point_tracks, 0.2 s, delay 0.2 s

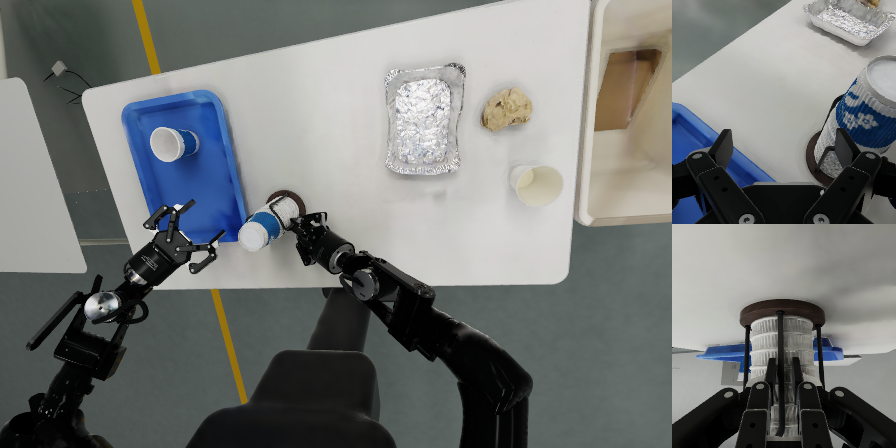R -96 2 759, -65 -42 63, -24 91 35, 18. L -266 -17 672, 68 -68 26, 70 72 6, 85. Camera 753, -22 30 -93
0: (327.5, 248.3, 0.683)
1: (297.0, 217.6, 0.752)
2: (293.9, 231.9, 0.766)
10: (162.8, 256.3, 0.640)
11: (227.7, 233.7, 0.675)
12: (191.6, 197.7, 0.668)

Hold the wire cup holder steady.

0: (327.7, 248.4, 0.682)
1: (296.6, 221.0, 0.755)
2: (294.9, 228.6, 0.762)
10: (194.4, 272.7, 0.612)
11: (263.5, 261.3, 0.657)
12: (235.6, 217.0, 0.640)
